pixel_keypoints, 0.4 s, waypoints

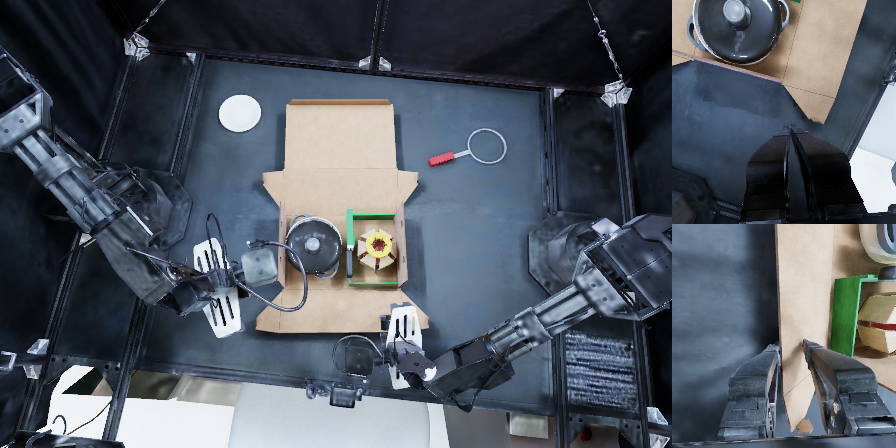R 95 200 840, -27 -17 95, -1 -98 -18, 20. L -159 117 749, 30 17 94, 32 91 -27, 0. Camera 897, 1 -29 -96

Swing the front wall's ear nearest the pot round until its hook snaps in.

R576661477548649478549625486 L370598490412610491409594491
